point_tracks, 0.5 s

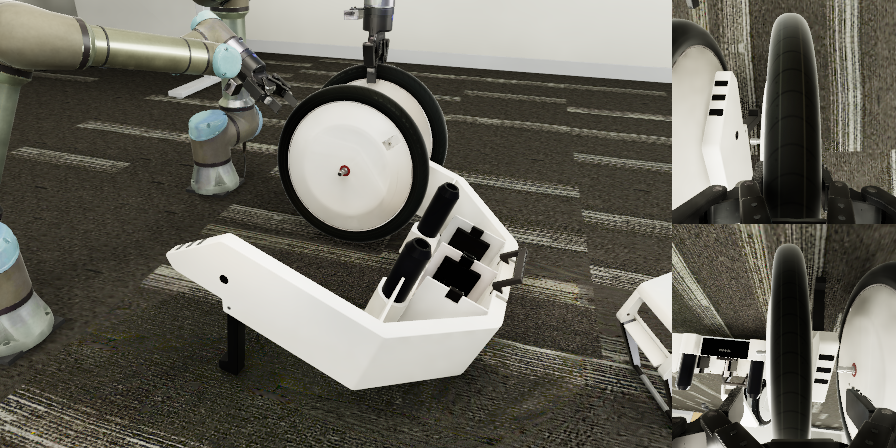R -122 -298 1299, 71 70 -5, 39 -34 86, 87. L 102 -386 1341, -3 90 44, 39 -40 83, 46. Camera 707, 0 -87 -49
0: (255.0, 74.6, 1.305)
1: (277.9, 110.0, 1.253)
2: (297.7, 104.2, 1.345)
10: (377.6, 28.4, 1.288)
11: (378.7, 75.2, 1.368)
12: (370.5, 79.1, 1.314)

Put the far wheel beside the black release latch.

0: (269.6, 89.7, 1.300)
1: (295.0, 125.3, 1.256)
2: (310.9, 119.1, 1.333)
10: (377.7, 28.5, 1.288)
11: (376.2, 76.4, 1.352)
12: (373.1, 77.9, 1.331)
